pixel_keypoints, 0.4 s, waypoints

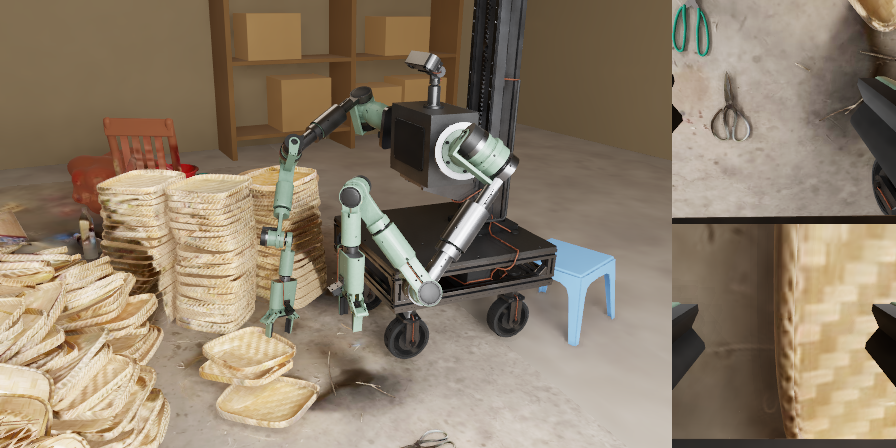R -197 378 2021, -12 98 16, -68 3 -73, 74. L 35 248 1487, 0 94 33, -35 -31 88, 75. Camera 1094, 0 -94 -34

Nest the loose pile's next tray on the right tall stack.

R447615500449663492436667507 L514582500
